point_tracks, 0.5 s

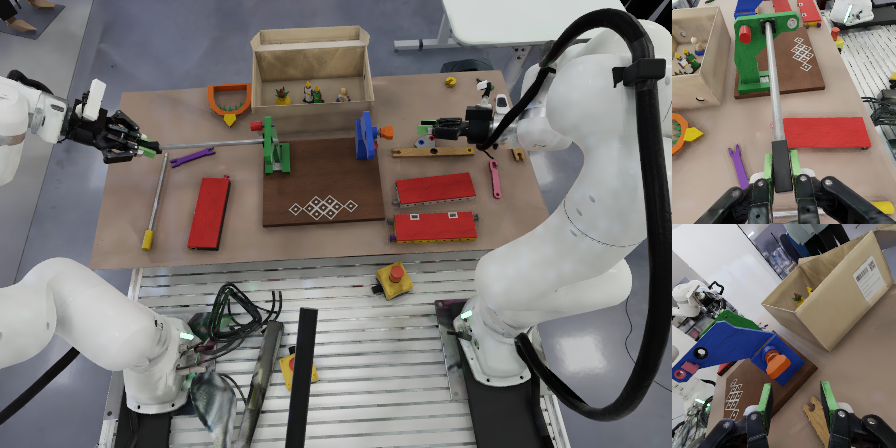R 229 -254 1050, -94 -12 31, 33 -43 84, 53. L -434 -176 933, 77 24 59, 5 90 -43, 17. Camera 939, -1 -43 -90
0: (471.1, 129.1, 1.012)
1: (421.0, 130.5, 1.019)
2: (425.1, 124.1, 1.080)
10: (91.8, 129.4, 0.863)
11: (148.9, 155.3, 0.925)
12: (151.2, 142.4, 0.941)

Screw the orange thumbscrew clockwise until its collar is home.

0: (459.0, 127.6, 1.031)
1: (411.5, 136.6, 1.028)
2: (411.7, 121.7, 1.078)
10: (91.9, 129.4, 0.863)
11: (149.4, 152.4, 0.929)
12: (150.7, 145.3, 0.938)
